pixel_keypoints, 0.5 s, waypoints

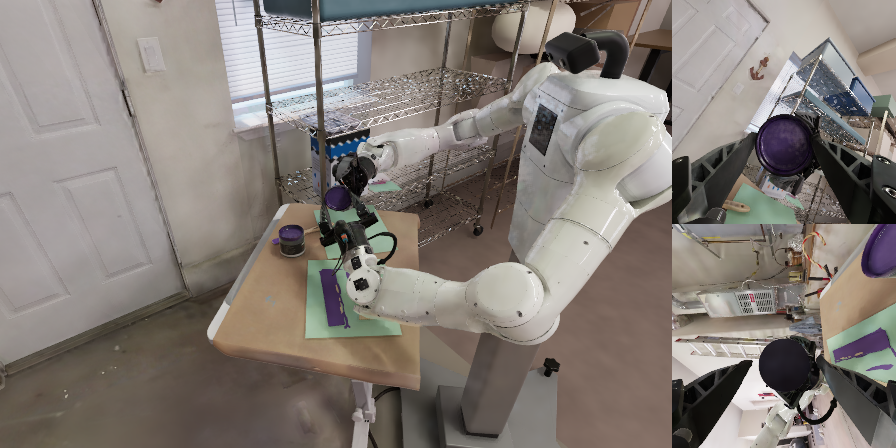R 6 -76 964, -44 52 -73, 8 83 54, 84. L 8 -58 944, -27 -82 51, 88 -42 -21, 71. Camera 666, 0 -84 -54

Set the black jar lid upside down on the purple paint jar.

R521429492502439500504477484 L517525500516456501491475498
